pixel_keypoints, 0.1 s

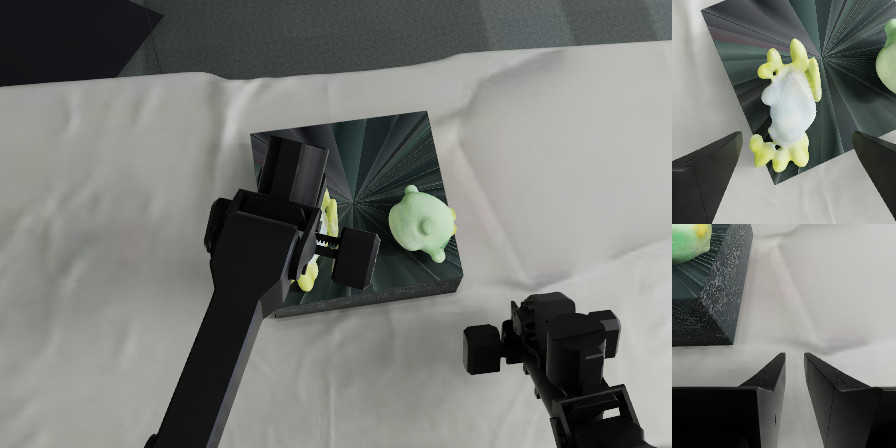R 243 111 910, -9 -49 87, 99 -11 4, 14. L -42 21 831, 10 -1 100, 97 23 -9, 84. Camera 944, 0 -37 -93

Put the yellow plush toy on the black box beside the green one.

R717718500672628500697624500 L446533478508542481420512482
